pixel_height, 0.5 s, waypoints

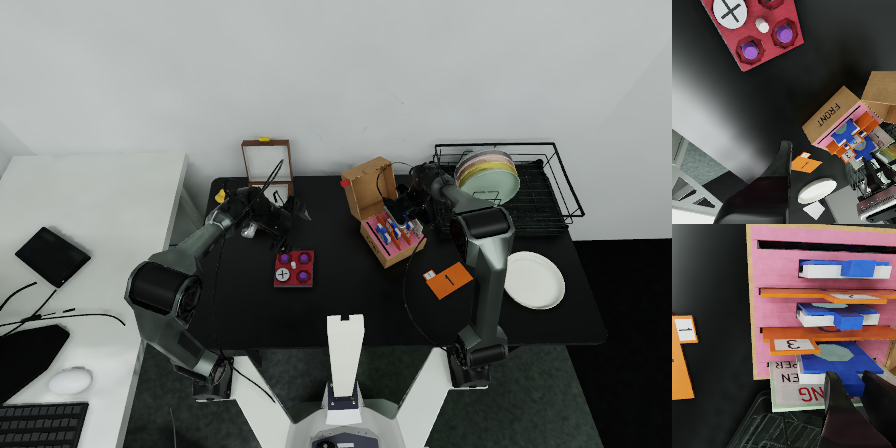R 202 948 589, -5 99 10, -50 -11 86, 16. L -102 840 474, 43 89 16, 33 -32 89, 77. Camera 1078, -1 86 51, 100 1 0

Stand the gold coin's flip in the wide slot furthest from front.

R406216126492500496484 L299233238500500500501
